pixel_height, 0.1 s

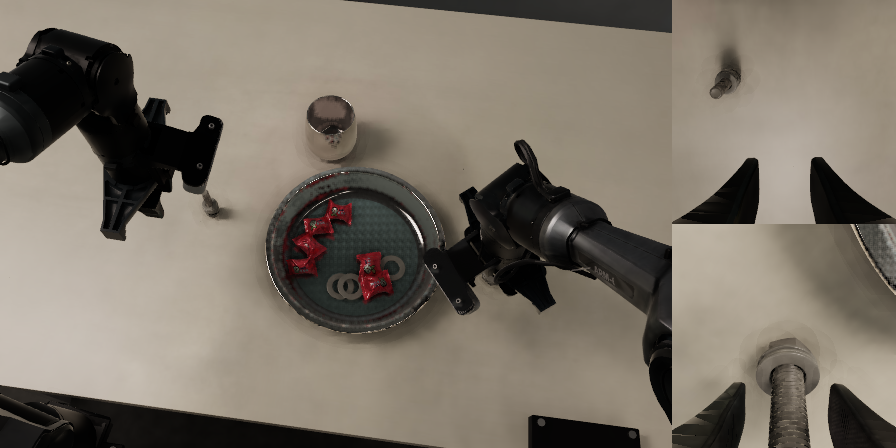R 208 698 269, 21 97 12, -47 -1 88, 44. L -207 609 317, 0 100 -1, -17 -1 -99, 27. Camera 741, 0 91 42, 100 0 0

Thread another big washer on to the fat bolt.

R500264045500500500507 L157197132500500500499
